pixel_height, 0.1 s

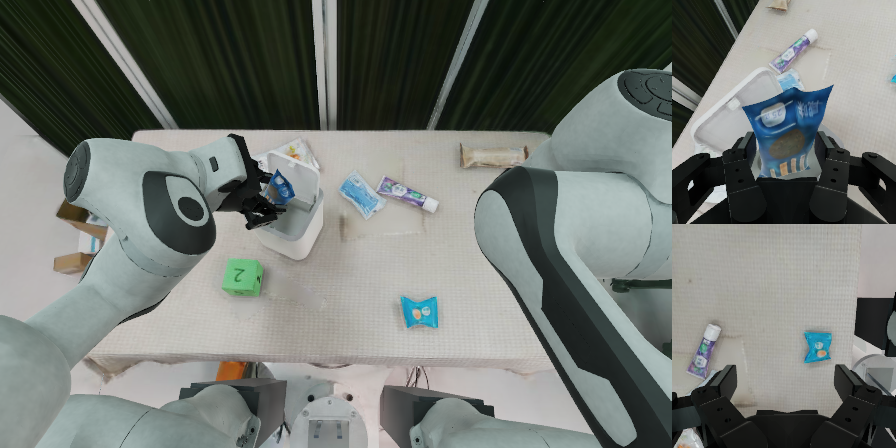R 270 554 213, 1 100 1, -2 1 -100, 85. L -112 601 307, 51 80 32, 36 15 -92, 52. Camera 863, 1 93 38, 100 -1 0

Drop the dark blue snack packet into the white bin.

L276196233504497494501
